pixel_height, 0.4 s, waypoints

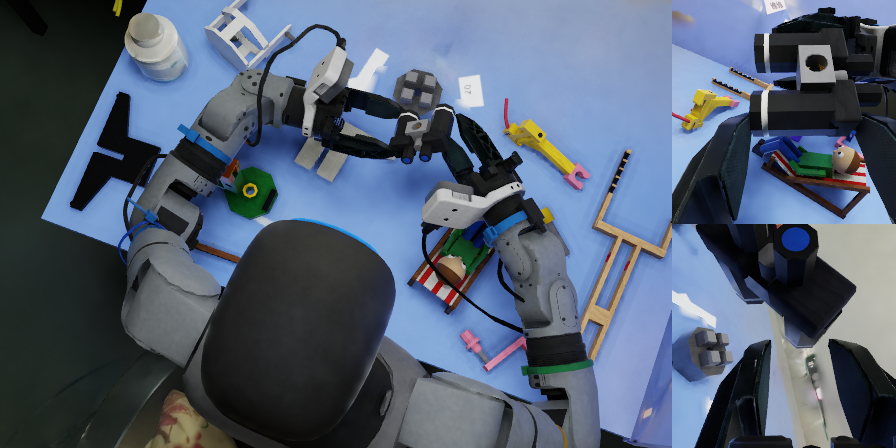R 137 832 294, -45 13 88, 34 -89 30, 33. L 68 845 299, 96 -1 -27, -25 -38 -89, 56. Camera 1008, 0 98 22, 100 0 0

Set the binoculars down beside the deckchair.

R472147181501500500499 L395132164501500499460
